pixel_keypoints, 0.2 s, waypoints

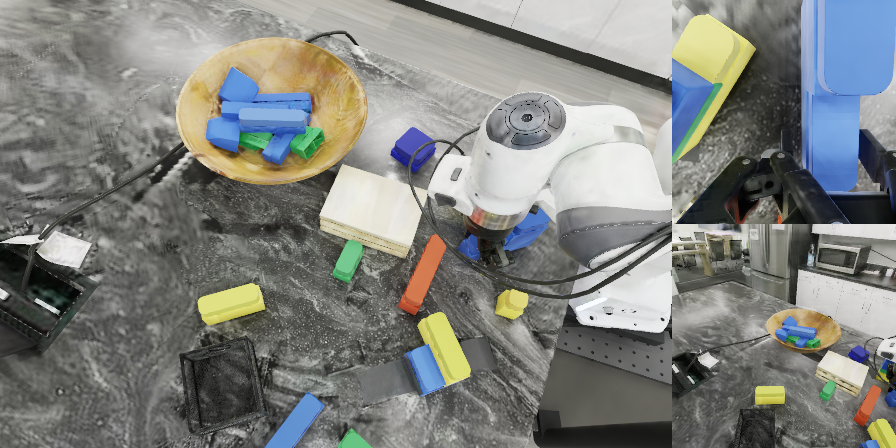R 242 37 732, 16 40 90, 27 86 -43, 52. Camera 697, 1 -45 -89

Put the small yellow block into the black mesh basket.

R663465407642488421659544420
